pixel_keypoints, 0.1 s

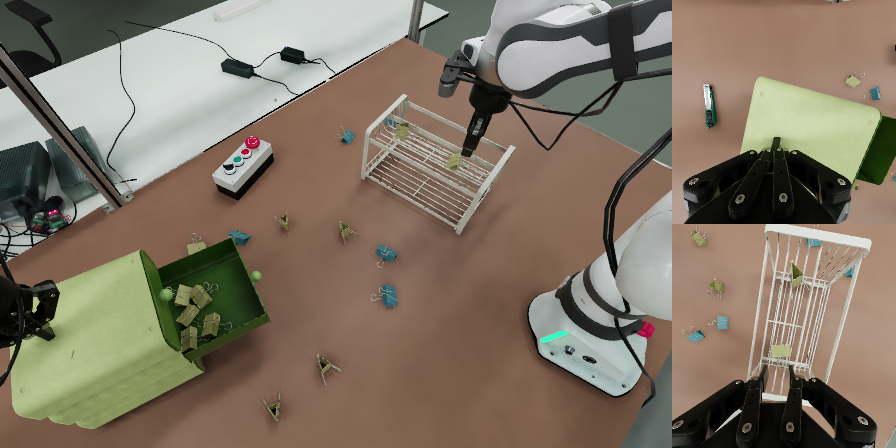R 295 -172 802, 0 57 82, 45 -74 51, 36. L -438 164 548, 0 56 83, 72 -57 38, 0. Camera 780, 0 -56 -83

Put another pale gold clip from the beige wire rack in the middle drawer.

R651315500629396498637371502 L153620517220659512209670515
